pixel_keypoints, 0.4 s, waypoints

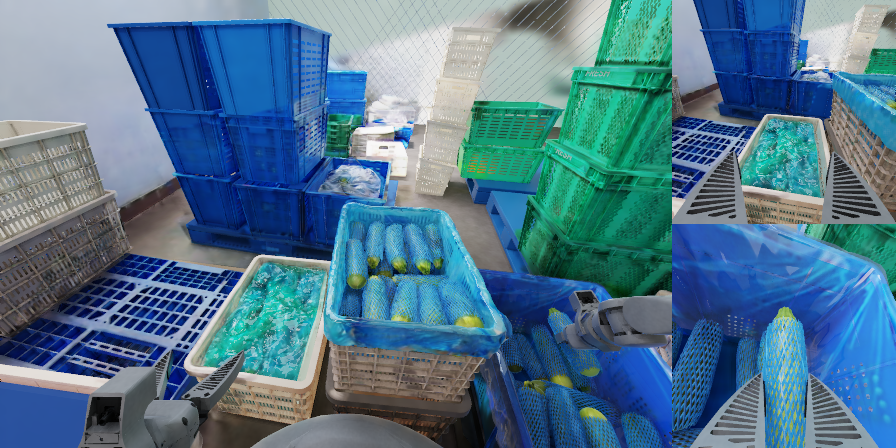R 684 336 785, 37 45 81, 93 -17 -34, 53. L -235 240 486, 1 -15 99, 100 -1 -1, 118. Base. Camera 995, 0 -86 -51

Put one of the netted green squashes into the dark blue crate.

R746680522720686517745686521 L328783500 B500500500
